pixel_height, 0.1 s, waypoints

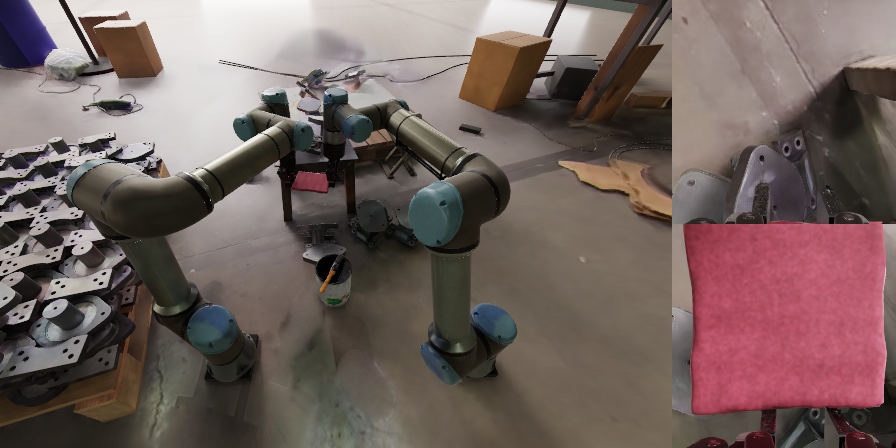R -10 631 857, -4 100 0, 19 1 98, 31. L -169 629 851, 4 100 -1, 17 0 99, 30. Camera 954, 0 71 71, 100 0 0

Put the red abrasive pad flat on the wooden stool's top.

R336175337500500501499 L296176339499500499501
